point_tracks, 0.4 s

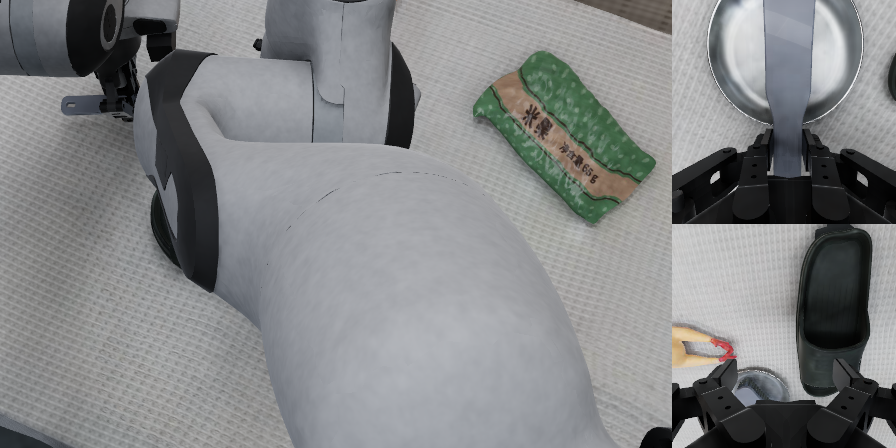R -43 -73 839, -14 29 95, -47 82 -32, 85. L -245 -148 994, 0 42 91, 7 90 -42, 25. Camera 884, 0 -42 -91
0: (306.2, 99.7, 0.725)
1: (317.6, 110.1, 0.855)
2: (267.2, 193.2, 0.822)
10: (104.4, 35.9, 0.885)
11: (129.0, 115.2, 0.984)
12: (130.3, 83.5, 1.003)

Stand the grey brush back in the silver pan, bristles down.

0: (308.5, 102.6, 0.718)
1: (318.5, 111.2, 0.848)
2: (269.0, 196.0, 0.815)
10: (105.0, 33.3, 0.887)
11: (130.3, 104.0, 0.991)
12: (130.8, 89.6, 1.000)
